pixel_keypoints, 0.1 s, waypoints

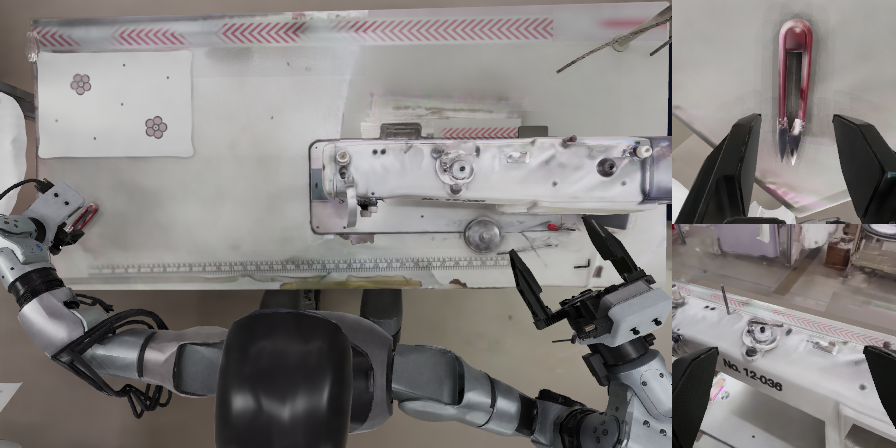R 240 20 441, -40 -87 27, 91 -42 -1, 82. L -496 5 745, -5 -9 100, 75 66 9, 41. Camera 768, -3 3 -100

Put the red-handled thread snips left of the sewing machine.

L193512514251517511227488513
